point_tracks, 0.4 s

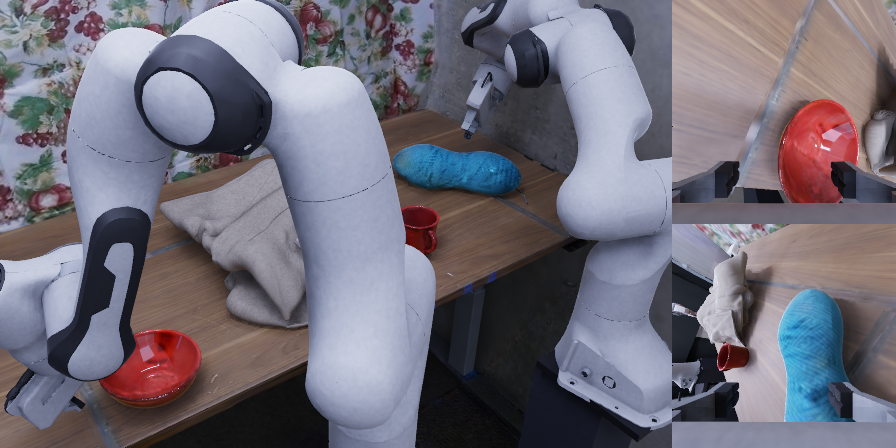R 320 -229 1670, -45 89 2, 24 10 97, 78. L -366 234 1047, 21 56 80, 51 -76 40, 78. Camera 856, 0 -84 -54
0: (490.0, 85.9, 1.667)
1: (466.3, 125.2, 1.622)
2: (468.5, 134.5, 1.717)
10: (54.1, 344.2, 0.951)
11: (116.9, 350.6, 1.067)
12: (75.1, 405.3, 1.027)

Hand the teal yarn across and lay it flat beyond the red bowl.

0: (488.5, 92.3, 1.696)
1: (465.7, 129.6, 1.645)
2: (465.2, 139.6, 1.741)
10: (49.6, 332.0, 0.925)
11: (115.4, 340.7, 1.039)
12: (73.7, 396.8, 0.999)
